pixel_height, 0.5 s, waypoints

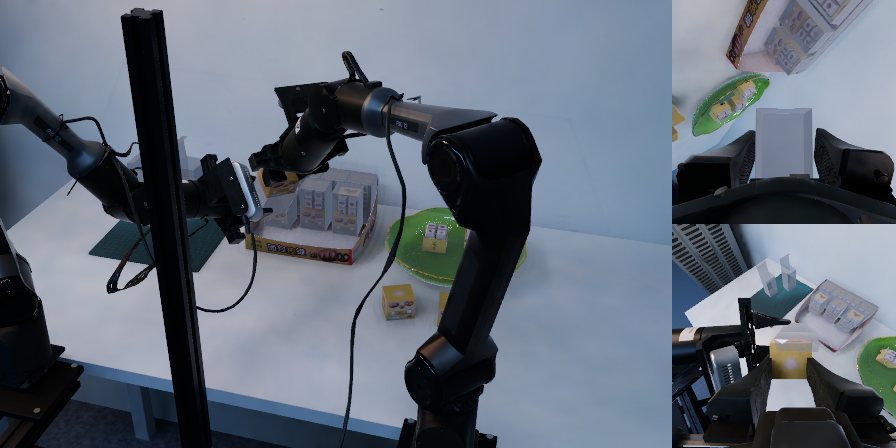R -79 550 1049, -38 74 55, 87 8 49, 39. L -123 617 1098, 69 34 64, -35 -62 71, 47. Camera 803, 0 52 86, 100 0 0

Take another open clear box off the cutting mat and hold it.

R285170252502500500490 L258198186500500500490
